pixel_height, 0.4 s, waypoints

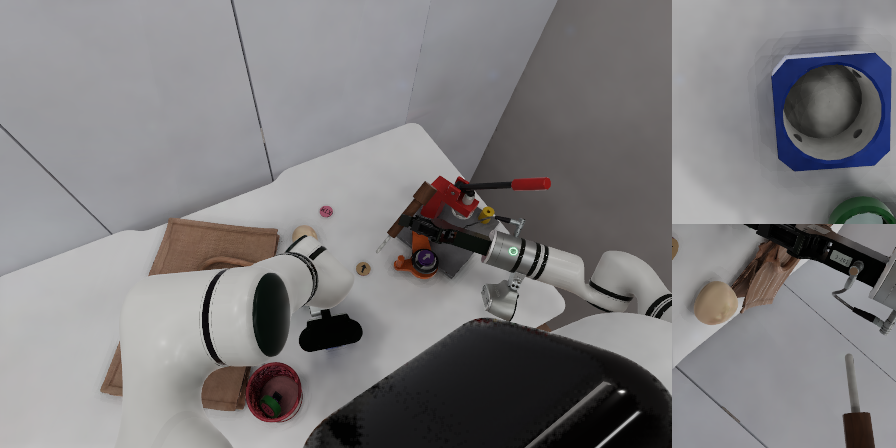R 122 558 336, -93 2 37, -27 -73 -63, 17. L -46 753 276, -5 97 25, -98 0 -20, 41. Camera 776, 0 86 51, 100 0 0

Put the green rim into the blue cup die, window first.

R408220218500500500483 L313292035500500500493
